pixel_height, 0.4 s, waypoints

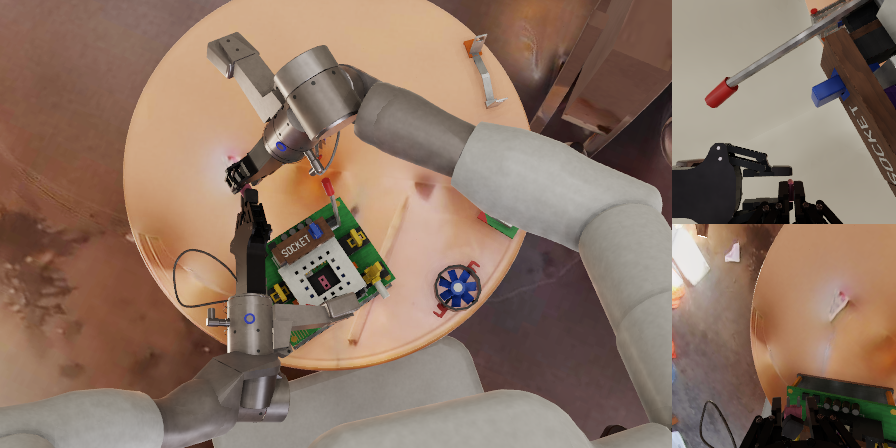R -119 1100 316, -41 91 -12, 77 41 50, 23. L -114 1111 298, -5 12 99, -40 91 -13, 5. Camera 1304, 0 97 23, 100 0 0

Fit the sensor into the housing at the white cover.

R247178212500500500499 L249197193500500500495
